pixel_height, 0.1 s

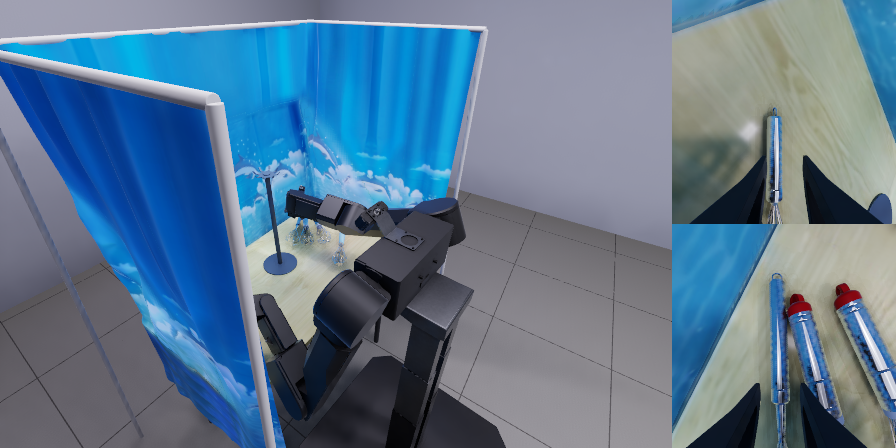R -170 813 1246, -4 88 47, 98 12 -13, 30. L -343 806 654, -55 75 36, -22 -55 80, 28. Base. Camera 871, 0 56 83, 100 0 0

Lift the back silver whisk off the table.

R299217057500500500501 L223321065500500500502 B500500500
